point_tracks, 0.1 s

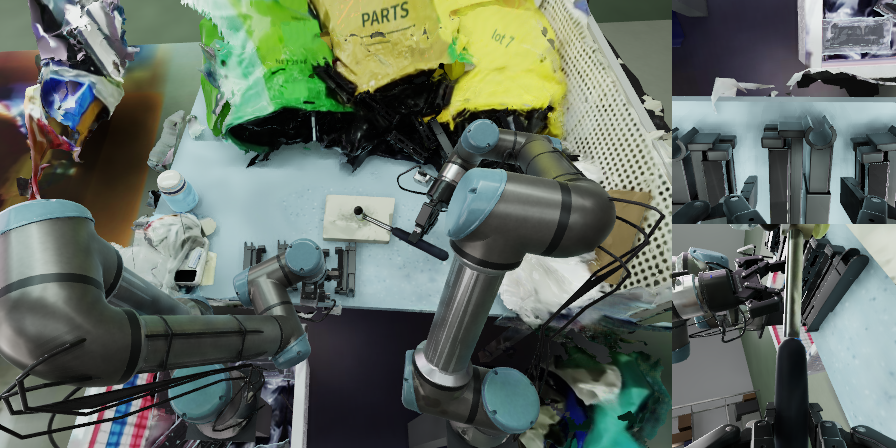R 207 40 1022, -53 85 -6, 32 26 91, 29. L -58 148 1089, 2 27 96, -100 -5 3, 70. Camera 1038, 0 -53 -85
0: (438.7, 200.6, 1.029)
1: (413.8, 237.2, 1.000)
2: (416.3, 241.4, 1.044)
10: (311.9, 270.6, 0.974)
11: (299.2, 276.3, 1.091)
12: (331.4, 278.0, 1.088)

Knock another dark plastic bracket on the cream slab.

0: (438.7, 200.6, 1.029)
1: (414.5, 238.4, 1.013)
2: (415.6, 240.2, 1.031)
10: (321.3, 260.8, 0.926)
11: (306.9, 267.3, 1.044)
12: (340.8, 268.8, 1.041)
